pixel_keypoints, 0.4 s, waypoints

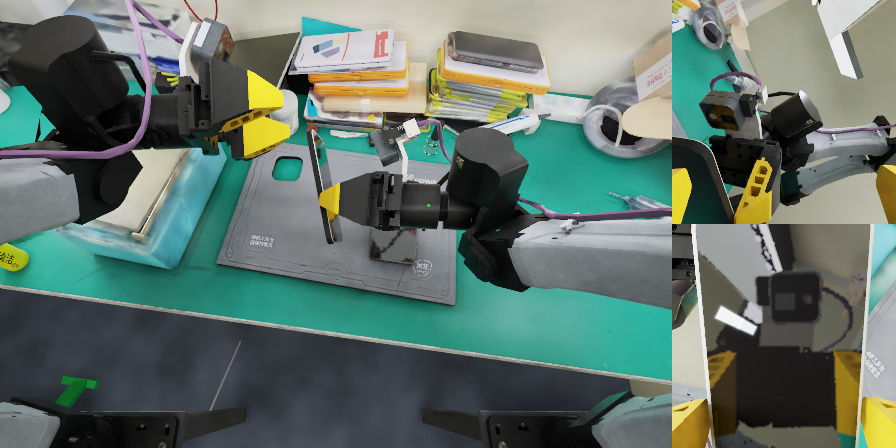R -1 -30 462, -98 -7 19, 19 1 98, 71. L -66 -118 383, 100 -7 7, 6 -4 -100, 92. Camera 566, 0 -44 -90

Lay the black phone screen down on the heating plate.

R610458381507411329506422331 L343338504446312478460357495
